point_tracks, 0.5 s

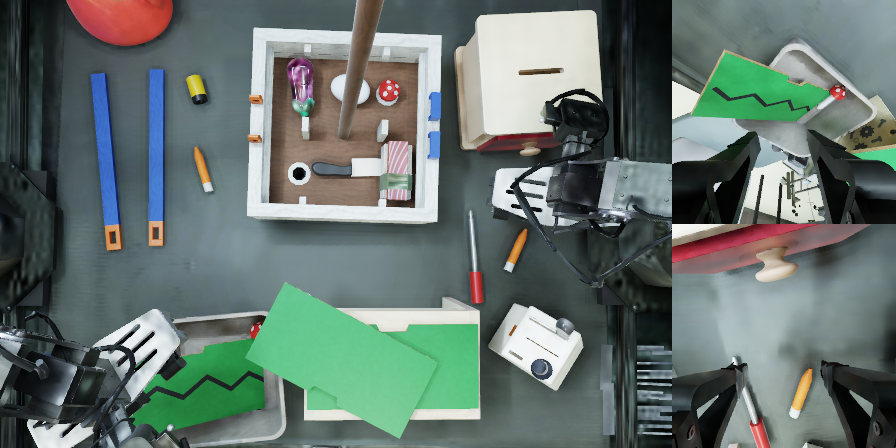R 250 -20 657, -2 3 100, 99 17 2, 59. L -191 170 532, 20 36 91, 74 -67 10, 41. Camera 701, 3 -3 -100
0: (565.0, 202.7, 0.537)
1: (492.5, 203.9, 0.657)
2: (550.3, 214.0, 0.658)
10: (87.7, 371.1, 0.422)
11: (182.1, 360.5, 0.535)
12: (138.5, 399.7, 0.529)

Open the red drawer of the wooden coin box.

0: (565.2, 202.6, 0.537)
1: (492.5, 203.9, 0.657)
2: (550.3, 214.0, 0.658)
10: (37.3, 341.5, 0.386)
11: (136.3, 307.4, 0.507)
12: (105.0, 361.5, 0.500)
